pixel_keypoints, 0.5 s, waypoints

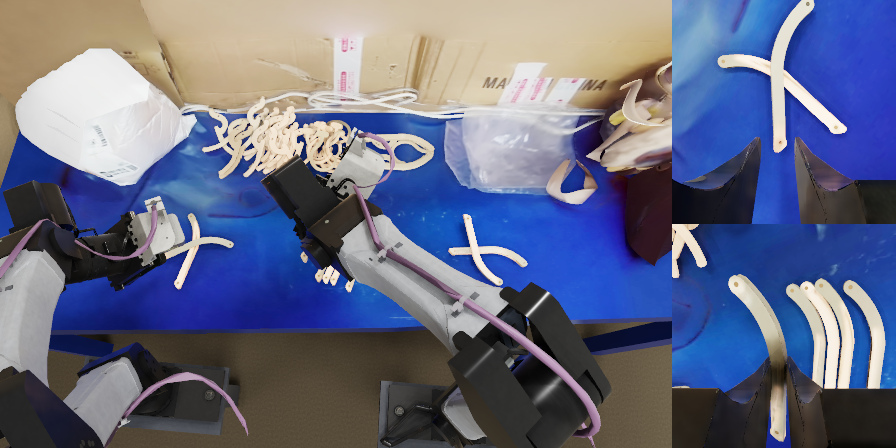R -24 0 794, 2 -23 97, 89 45 9, 10. L -282 46 786, 53 -10 84, 40 91 -14, 25. Camera 815, 1 -33 -94

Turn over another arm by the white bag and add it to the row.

R483544515478512514490520513 L250563500327561500318526500
